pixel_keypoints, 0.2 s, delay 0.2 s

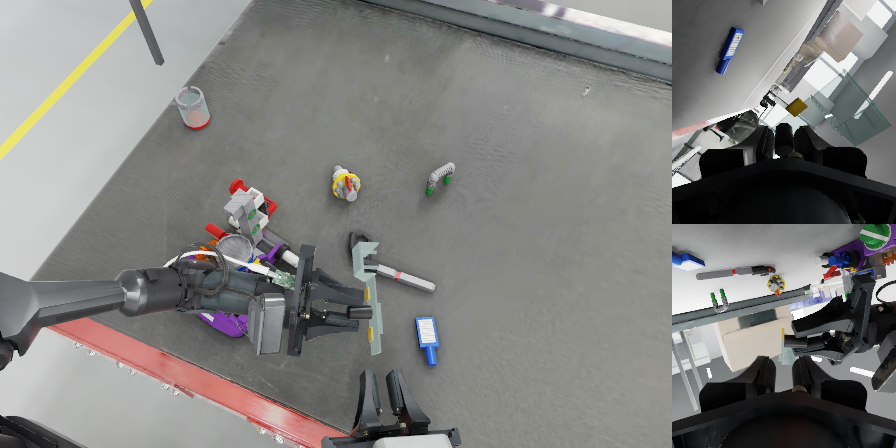R 57 197 595, -11 -79 60, -97 -5 -25, 14. L 22 117 648, 99 15 0, 14 -92 -38, 18. Camera 760, 0 -49 -87

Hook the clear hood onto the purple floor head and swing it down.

R564879500560734501530736499 L412601458503603468502622459
